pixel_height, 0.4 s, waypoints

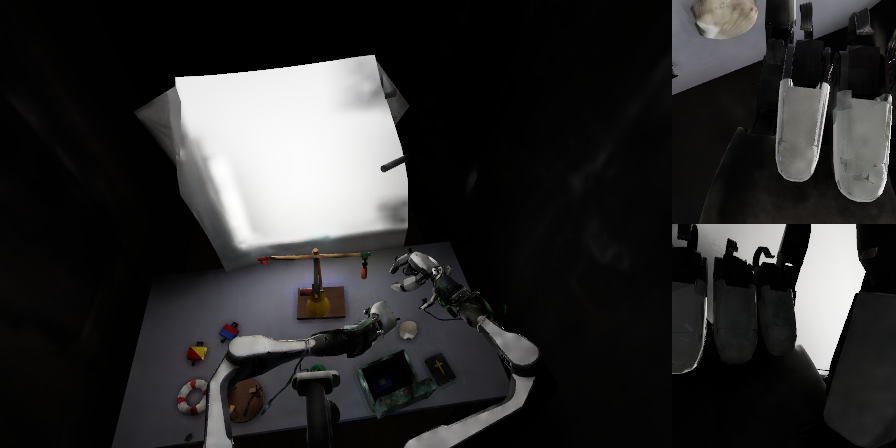R 162 986 617, -99 17 4, -5 -3 -100, 38, tips 43 99 67, 46 35 74, 27 72 3, 40 72 -13, 54 69 -27. L 91 1123 505, 0 100 -2, 63 1 77, 67, tips 29 -109 70, 24 -18 73, 28 -67 7, 43 -64 -4, 59 -60 -15. Camera 1175, -2 76 65, 100 3 0

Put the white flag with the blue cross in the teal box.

R394278189500500500506t500499500i500501500 L370329048502498500506t500500500i500500500
